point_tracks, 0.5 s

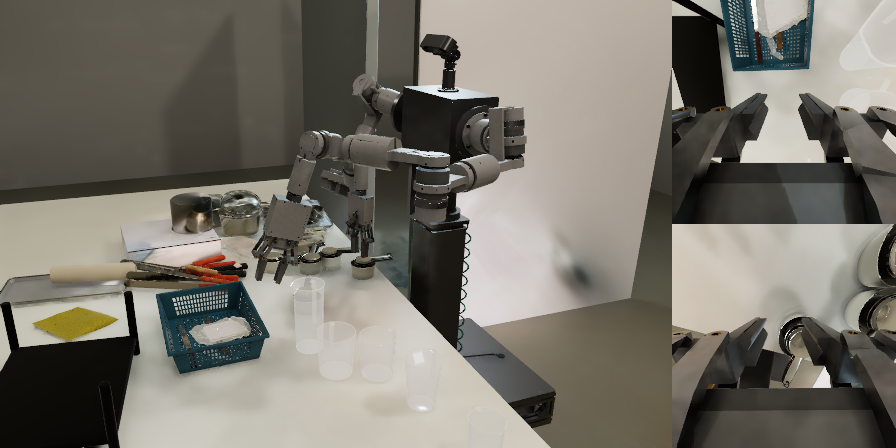R 81 93 2028, -1 94 34, -59 -28 76, 40. L -166 128 1456, -32 91 27, 89 19 42, 37. Camera 900, 0 -94 -34
0: (360.3, 218.1, 1.988)
1: (365.1, 253.9, 2.006)
2: (354.2, 248.4, 2.051)
10: (283.0, 231.9, 1.423)
11: (279.5, 277.7, 1.468)
12: (257.9, 274.3, 1.444)

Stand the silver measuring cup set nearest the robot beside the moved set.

0: (381.6, 214.4, 2.051)
1: (383.4, 249.9, 2.062)
2: (377.6, 243.2, 2.121)
10: (282.6, 231.4, 1.426)
11: (279.6, 277.2, 1.471)
12: (257.7, 273.9, 1.447)
